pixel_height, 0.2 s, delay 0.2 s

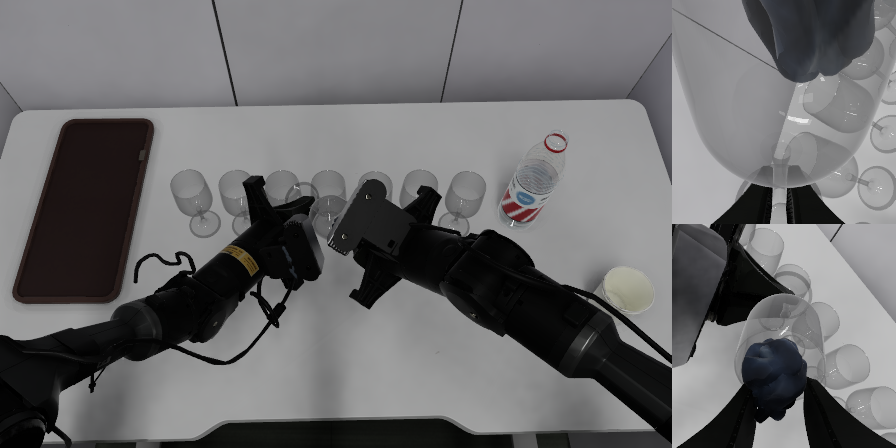R 29 605 308, -43 71 55, 56 -27 79, 24. L -43 676 385, 54 33 78, 28 80 -53, 7. Camera 866, 0 88 47, 100 0 0

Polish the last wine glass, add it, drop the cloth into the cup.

R365238258481528522476 L307207191500500499493
